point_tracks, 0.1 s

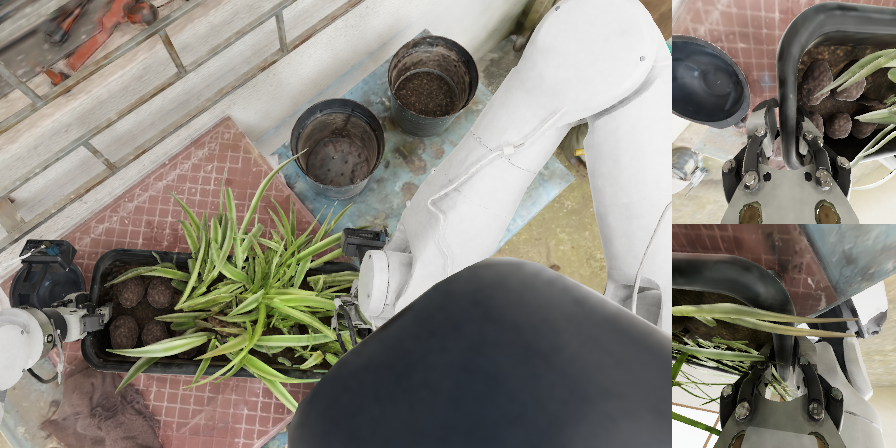R 35 155 898, -19 32 93, 98 9 17, 17. L -375 137 903, 20 -7 98, 98 0 -20, 20. Camera 1040, 0 -23 -97
0: (378.4, 308.4, 0.786)
1: (346.9, 321.7, 0.894)
2: (370.1, 323.1, 0.901)
10: (46.3, 329.4, 0.786)
11: (110.3, 310.6, 0.899)
12: (87.5, 310.0, 0.907)

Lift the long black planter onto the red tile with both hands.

0: (378.0, 308.0, 0.789)
1: (340.6, 321.2, 0.895)
2: (375.0, 323.4, 0.905)
10: (46.1, 328.7, 0.786)
11: (115.0, 309.9, 0.897)
12: (83.3, 309.0, 0.908)
